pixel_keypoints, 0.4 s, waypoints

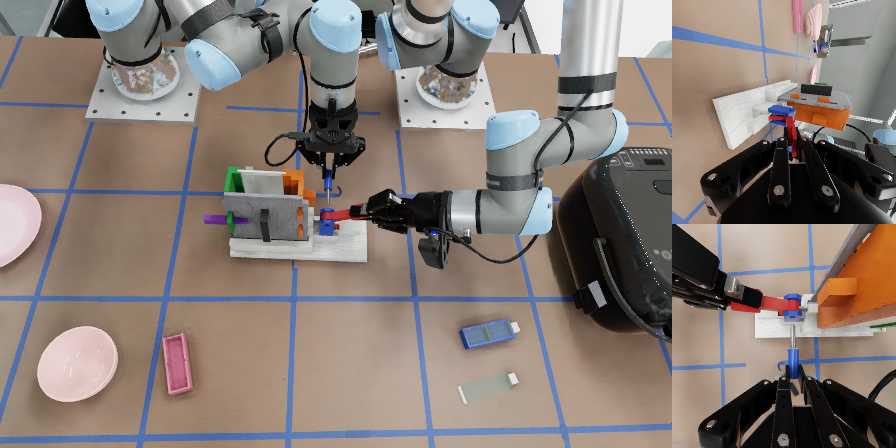R -15 -104 874, -6 61 79, -100 -5 -4, 16. L 41 -20 813, -91 -1 41, -37 -45 -82, 13. Camera 823, 7 -47 -88

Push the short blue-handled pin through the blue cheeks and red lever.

R496358494498430494488428495 L585484500520480506523488493
